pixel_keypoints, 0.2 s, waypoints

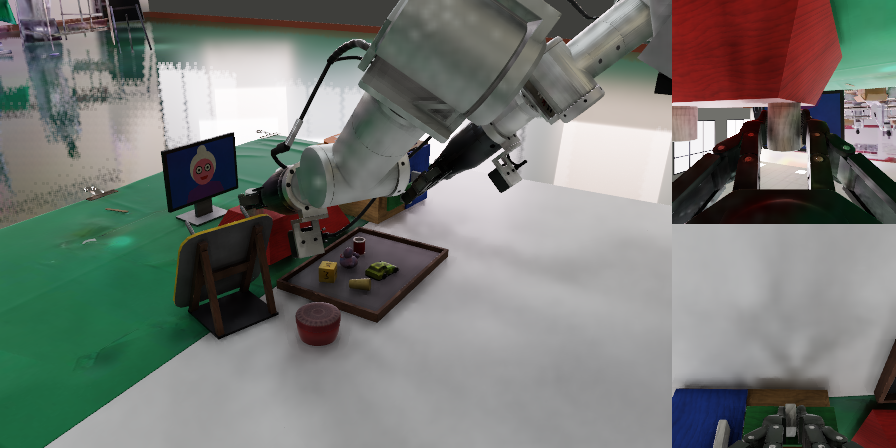R 149 -58 1219, -54 47 70, -64 31 -70, 10. L -145 -39 1081, -43 6 90, -88 18 -44, 31. Camera 501, 0 -91 -40

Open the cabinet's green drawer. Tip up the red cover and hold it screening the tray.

R631415482592463480586467486 L445426482415440490425437478
